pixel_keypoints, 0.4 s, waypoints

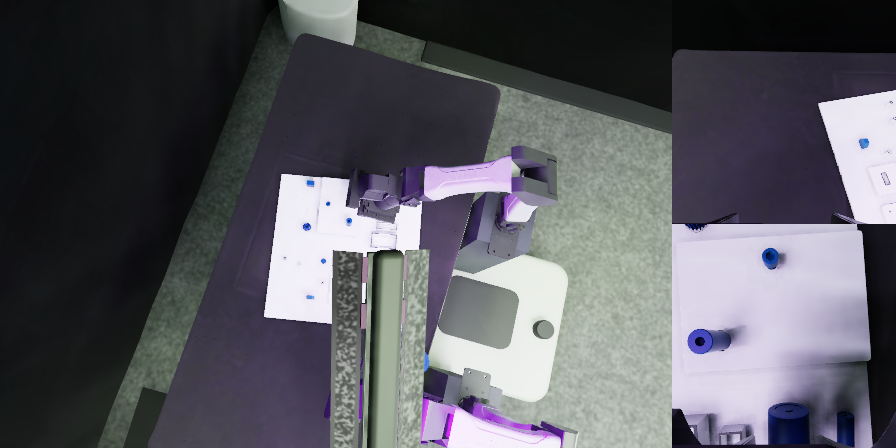R 125 -41 1344, -36 13 93, 16 -97 20, 49. L 14 336 1080, -71 -7 70, 28 -94 20, 73. Camera 1338, 1 -20 -98

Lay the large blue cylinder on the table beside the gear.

R569466504546494504549461503 L551762500513703500501769500
